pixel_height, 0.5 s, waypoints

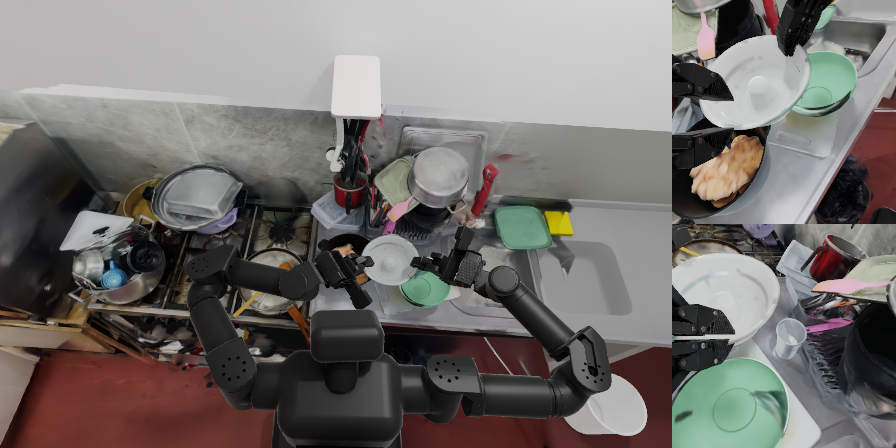R 271 1120 565, -39 79 47, 81 54 -23, 6. L 101 1095 543, 44 79 43, -74 59 -33, 33. Camera 1321, 1 84 54, 100 -1 0

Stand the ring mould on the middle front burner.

R416264201500500500494 L364271204506505494501
